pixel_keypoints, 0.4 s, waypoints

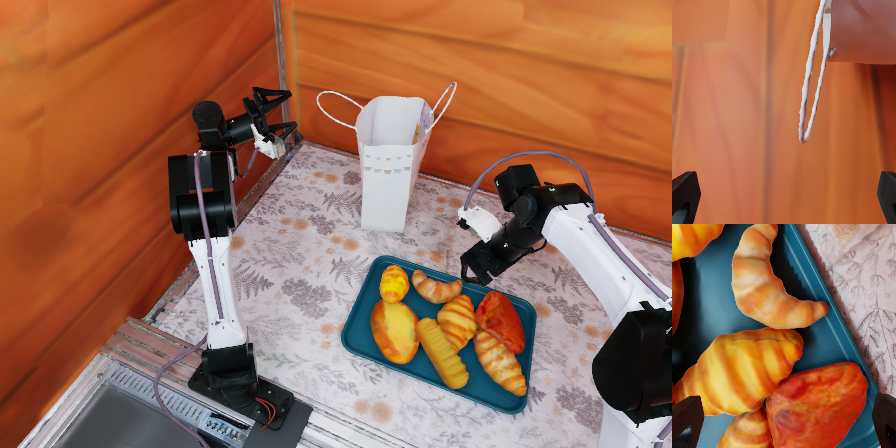R 286 84 855, -19 47 86, 78 -45 43, 82. L -105 -253 965, 90 -39 20, 6 56 83, 86. Camera 849, 1 -66 -75

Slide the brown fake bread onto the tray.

done
